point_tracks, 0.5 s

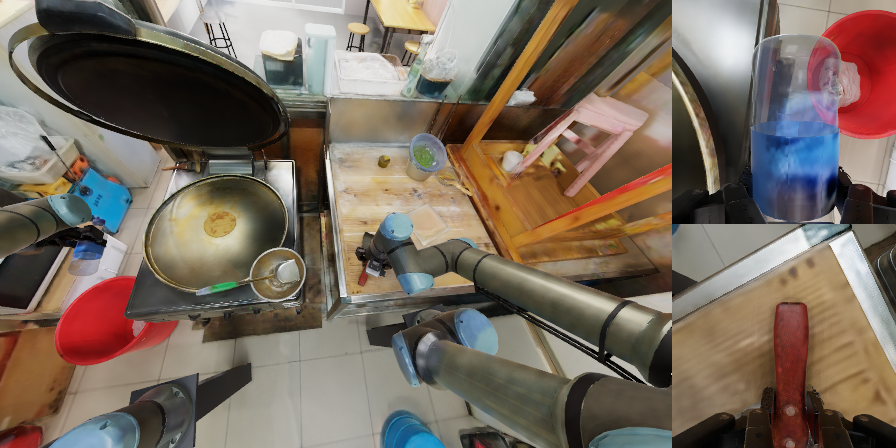R 124 155 778, -11 48 87, -91 -39 11, 28. L -822 70 690, -11 48 87, -96 17 -21, 59. Camera 1506, 11 -48 -87
0: (377.4, 253.6, 0.674)
1: (374.4, 267.6, 0.776)
2: (362.7, 262.3, 0.781)
10: (52.9, 228.4, 0.586)
11: (77.5, 247.0, 0.682)
12: (106.0, 242.5, 0.699)

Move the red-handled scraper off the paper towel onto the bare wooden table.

0: (379.7, 250.6, 0.652)
1: (372.8, 263.8, 0.755)
2: (367.8, 261.5, 0.757)
10: (-19.6, 269.4, 0.544)
11: (25.8, 281.7, 0.644)
12: (41.5, 278.8, 0.653)
